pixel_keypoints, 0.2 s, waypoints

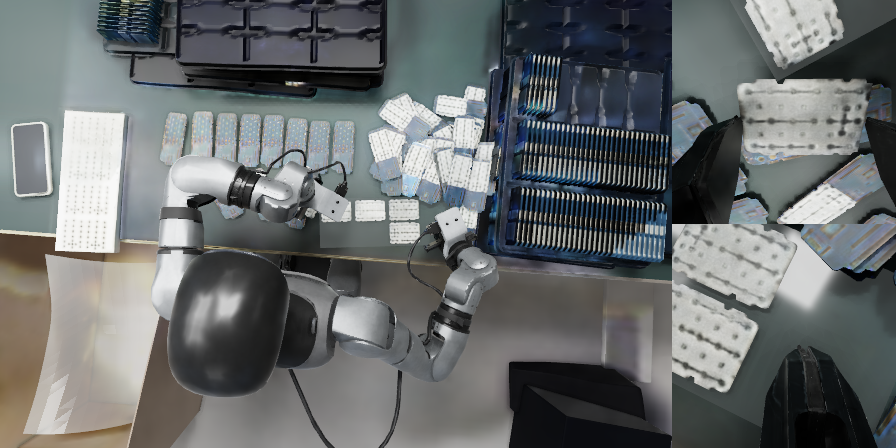R 227 5 798, -25 -47 84, 91 -42 3, 0. L -58 -53 762, 7 11 99, -45 89 -6, 68. Camera 810, 0 -5 -100

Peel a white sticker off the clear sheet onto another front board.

L448438499458479501466428499
